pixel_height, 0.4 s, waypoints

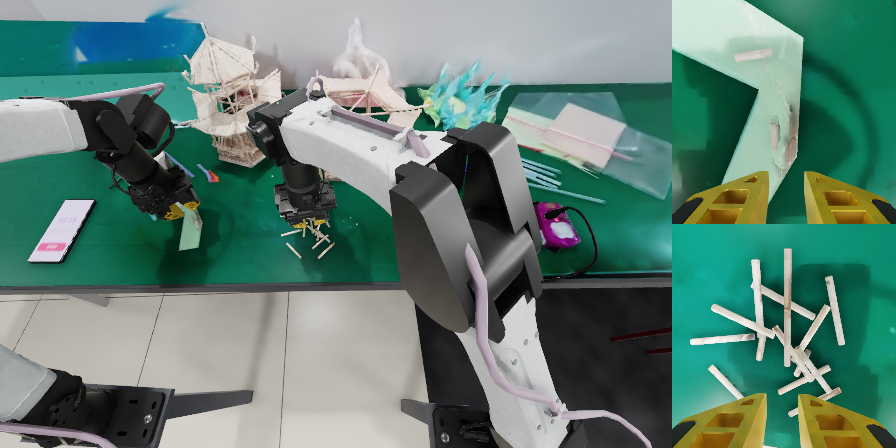R -68 468 282, -3 100 2, 98 2 19, 15. L -335 475 320, 1 100 9, 84 -6 54, 17. Camera 528, -3 86 50, 100 3 0

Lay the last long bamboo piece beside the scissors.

R310225046499502498499 L174200091496500500501
